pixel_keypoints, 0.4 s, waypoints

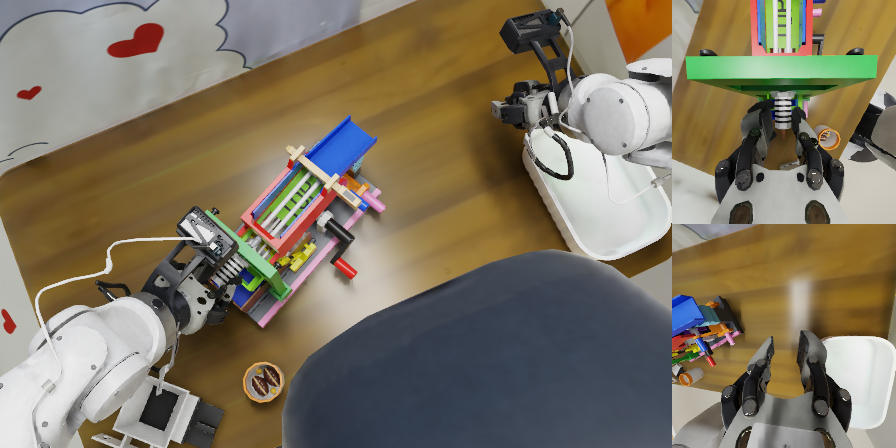R 244 -170 908, -36 -21 91, 91 -30 29, 33. L -150 68 850, 40 -29 87, 76 63 -14, 23. Camera 1030, 0 -21 -98

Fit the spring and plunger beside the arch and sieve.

R726329500653330500684316500 L335627501396580503385566499
